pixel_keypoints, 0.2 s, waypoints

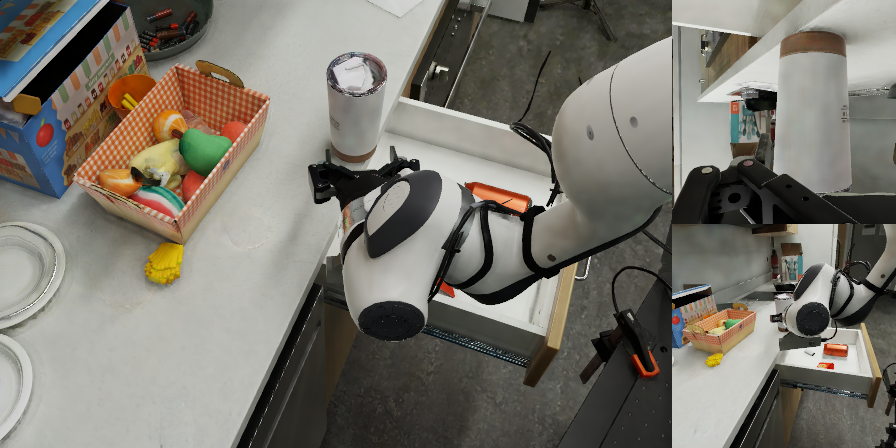R 34 -102 966, -6 -59 81, -100 5 -4, 88. Camera 1041, 0 -56 -83

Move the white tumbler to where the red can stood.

R528448523557380522481385521
